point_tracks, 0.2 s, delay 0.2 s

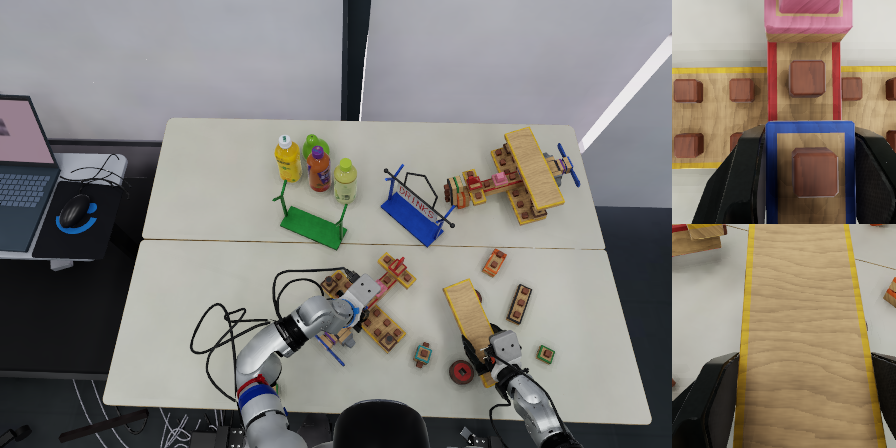R 307 235 954, -31 -56 77, 93 -34 13, 63. L 56 190 1011, 36 7 93, 70 64 -33, 31. Camera 1048, -2 -44 -90
0: (512.9, 379.1, 0.861)
1: (461.2, 340.2, 0.948)
2: (495.6, 325.8, 0.959)
10: (341.9, 313.3, 0.900)
11: (368.5, 315.3, 1.003)
12: (352.4, 299.6, 1.020)

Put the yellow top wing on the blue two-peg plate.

0: (513.0, 379.0, 0.862)
1: (464.4, 338.8, 0.949)
2: (492.7, 327.0, 0.958)
10: (342.2, 313.3, 0.903)
11: (366.3, 313.0, 1.009)
12: (354.9, 301.8, 1.020)
